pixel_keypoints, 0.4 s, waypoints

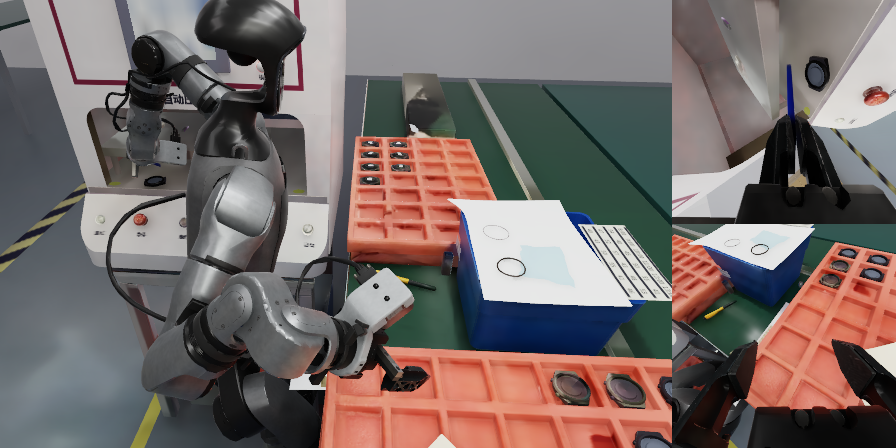R 76 150 543, 70 24 67, 49 52 -70, 80. L -448 -152 1061, -40 3 92, 0 100 -3, 5. Camera 606, 0 -83 -55

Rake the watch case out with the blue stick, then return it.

R492678500 L305376475309402480309391481
